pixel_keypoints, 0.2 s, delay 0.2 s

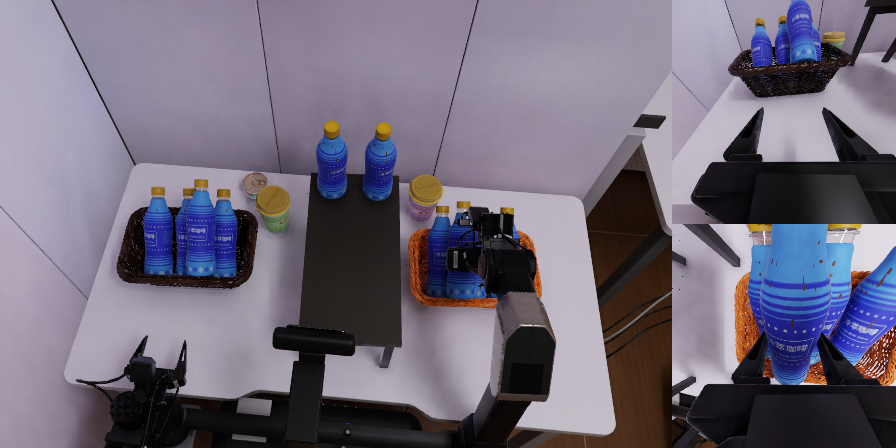R 280 71 1263, -12 -4 99, 99 1 12, 61. L -359 250 1204, 9 -80 59, 99 12 2, 79. Camera 1262, 0 -51 -86

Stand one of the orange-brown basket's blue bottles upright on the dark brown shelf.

R648555495612545496642544495 L311753484351672485306664485
